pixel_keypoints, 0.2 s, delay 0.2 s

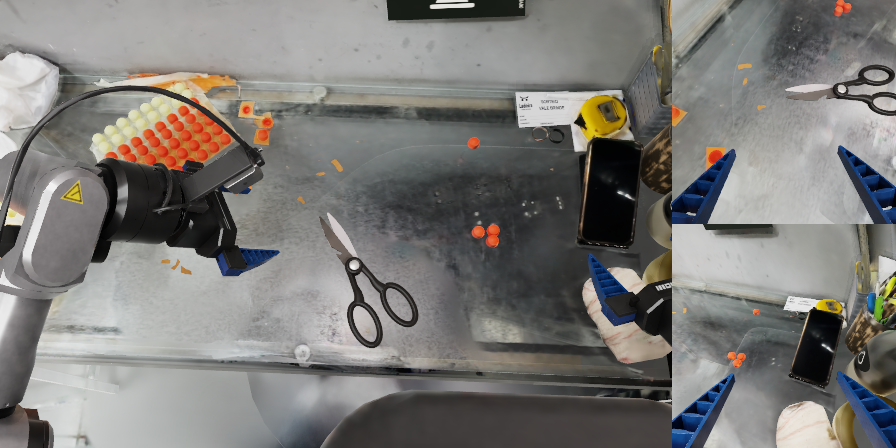R 352 35 667, -20 -55 81, 97 -23 8, 101. L -109 -3 771, 62 7 78, 42 81 -41, 101. Camera 791, 0 -35 -94

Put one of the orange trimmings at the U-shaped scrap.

L358455497433534521401422506
